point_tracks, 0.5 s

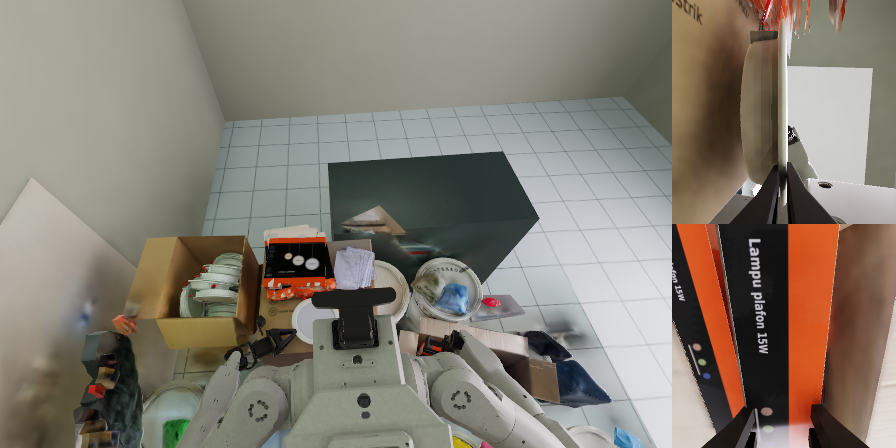R 464 553 1358, 2 57 82, 31 -78 54, 30. L -151 387 1143, 87 -32 38, 11 -63 -77, 6. Camera 1220, -2 -57 -82
0: (453.7, 347.3, 1.259)
1: (444.9, 360.7, 1.344)
2: (446.4, 348.7, 1.371)
10: (261.5, 348.2, 1.097)
11: (293.7, 331.3, 1.133)
12: (293.6, 333.9, 1.153)

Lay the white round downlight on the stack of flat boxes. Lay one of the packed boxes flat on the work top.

0: (465.9, 339.8, 1.160)
1: (455.4, 353.3, 1.247)
2: (456.5, 343.3, 1.269)
10: (258.4, 346.4, 1.039)
11: (292.0, 327.7, 1.075)
12: (292.2, 329.8, 1.091)
